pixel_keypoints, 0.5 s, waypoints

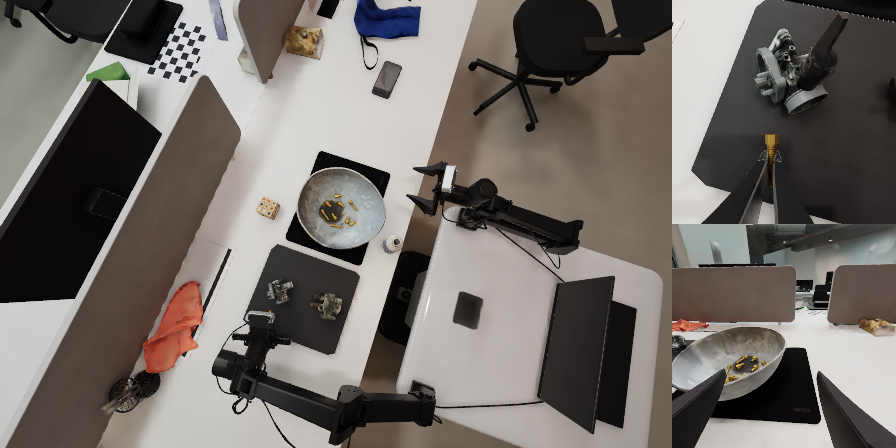R 237 -126 838, -96 -29 4, 29 -93 22, 88. L -212 304 870, 6 -44 89, 100 9 -2, 8. Camera 967, 1 -20 -98

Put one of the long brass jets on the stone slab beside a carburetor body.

R615455500 L422684515436637513430636512
